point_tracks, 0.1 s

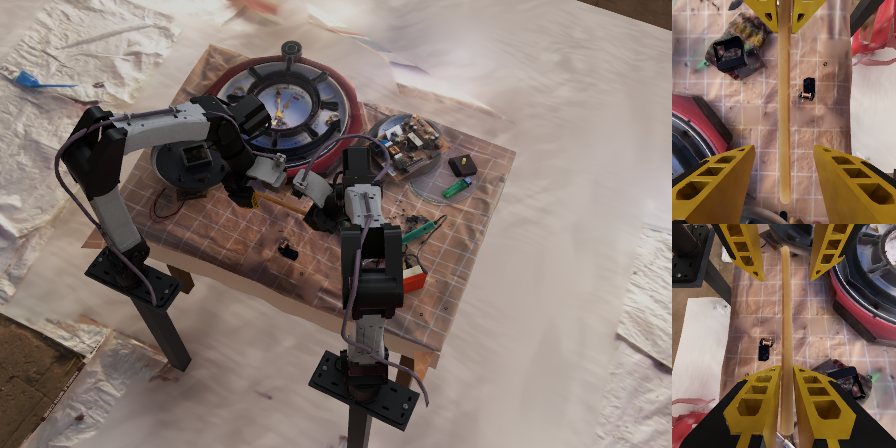R -53 -20 1390, -58 16 80, 45 -76 48, 11. L -162 -68 1421, 37 64 68, -44 76 -48, 57. Camera 1281, 0 -54 -84
0: (344.5, 204.3, 1.295)
1: (308.1, 220.2, 1.383)
2: (314.7, 209.5, 1.398)
10: (236.2, 154.4, 1.339)
11: (253.2, 206.4, 1.402)
12: (270.6, 180.4, 1.439)

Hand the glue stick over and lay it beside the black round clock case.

0: (344.7, 205.0, 1.293)
1: (309.5, 218.5, 1.384)
2: (313.8, 211.5, 1.394)
10: (236.8, 154.9, 1.339)
11: (254.0, 207.1, 1.401)
12: (271.2, 181.6, 1.438)
